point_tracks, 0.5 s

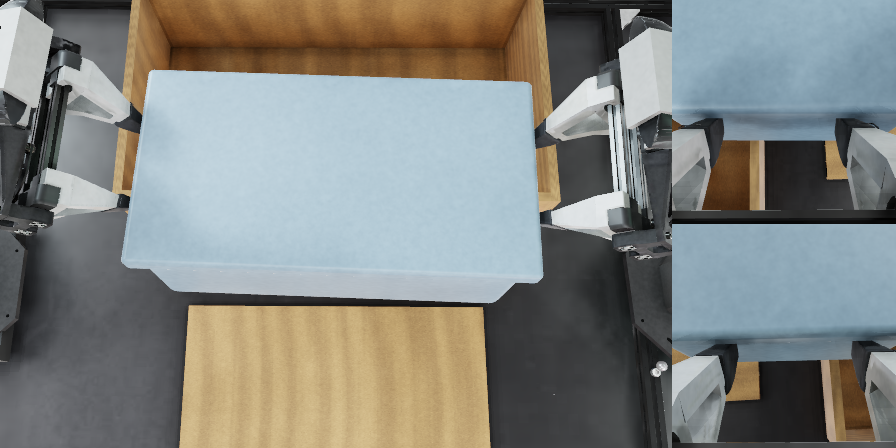R 172 -38 563, -71 18 68, 5 -95 30, 63. L -172 -51 568, 72 23 66, -3 95 -30, 63. Camera 835, 0 -27 -96
0: (691.6, 142.3, 0.481)
1: (541.1, 225.8, 0.551)
2: (537.3, 134.3, 0.575)
10: (-15.5, 117.2, 0.490)
11: (128.4, 209.9, 0.556)
12: (140.0, 119.7, 0.581)

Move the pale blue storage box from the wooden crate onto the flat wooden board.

0: (691.1, 236.8, 0.464)
1: (534.4, 309.6, 0.533)
2: (529.7, 210.4, 0.555)
10: (-21.8, 221.6, 0.471)
11: (130.4, 301.9, 0.537)
12: (140.9, 204.0, 0.561)
